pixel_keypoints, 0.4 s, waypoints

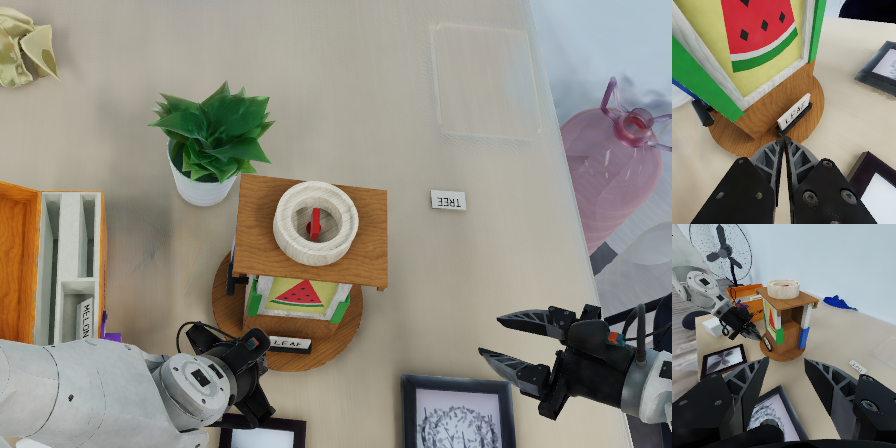R 195 139 1047, -83 -22 51, 49 -73 48, 45. L -107 176 1181, 30 -8 95, 65 74 -15, 0. Camera 1170, 19 -46 -87

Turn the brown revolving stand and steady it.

R762720500651709499675640501 L378735503423705502413690502
